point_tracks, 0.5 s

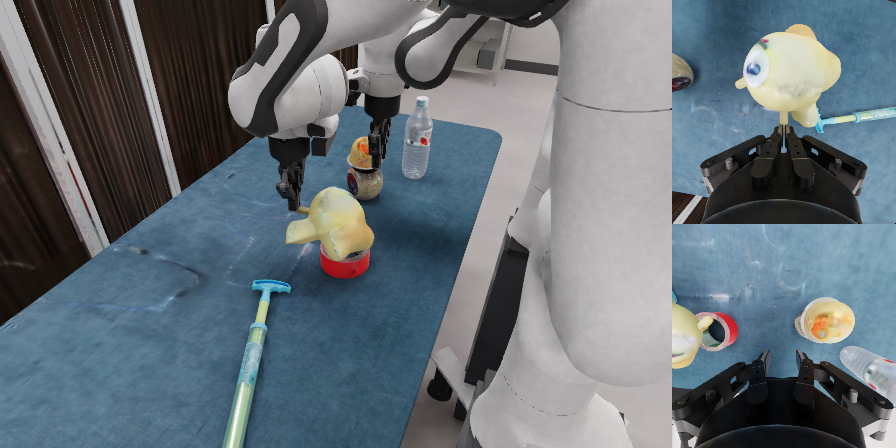R 98 -154 1020, 0 79 61, 30 -59 75, 40. L -83 -44 891, 1 81 59, -19 58 -79, 3. Camera 662, 0 -79 -61
0: (382.1, 106.2, 0.947)
1: (375.9, 162.8, 0.998)
2: (381.8, 150.3, 1.043)
10: (289.8, 146.9, 0.820)
11: (292.5, 205.0, 0.882)
12: (295.5, 198.7, 0.900)

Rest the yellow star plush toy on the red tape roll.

0: (382.0, 106.2, 0.947)
1: (375.9, 162.8, 0.998)
2: (381.8, 150.4, 1.043)
10: (306.6, 153.5, 0.846)
11: (307.8, 208.2, 0.912)
12: (310.3, 202.7, 0.928)
